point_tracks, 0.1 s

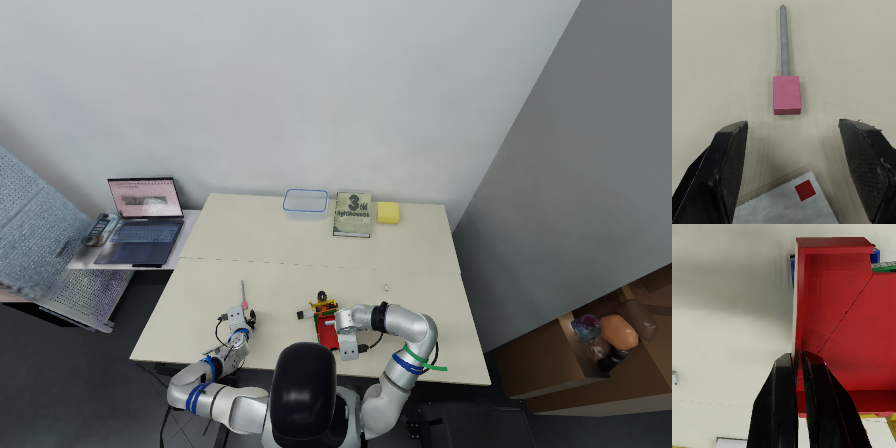R 27 327 865, 1 46 89, -99 12 -6, 2. L -334 327 1013, -21 -31 93, 96 -22 15, 50. Camera 1021, -2 -62 -79
0: (345.8, 323.8, 0.758)
1: (348.4, 328.6, 0.865)
2: (341.2, 329.7, 0.864)
10: (241.1, 336.2, 0.902)
11: (254.2, 311.1, 1.019)
12: (234.7, 316.3, 1.008)

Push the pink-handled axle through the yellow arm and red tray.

0: (343.5, 323.1, 0.764)
1: (345.0, 327.6, 0.872)
2: (338.8, 329.0, 0.869)
10: (241.1, 336.8, 0.903)
11: (253.6, 310.9, 1.018)
12: (234.3, 316.5, 1.008)
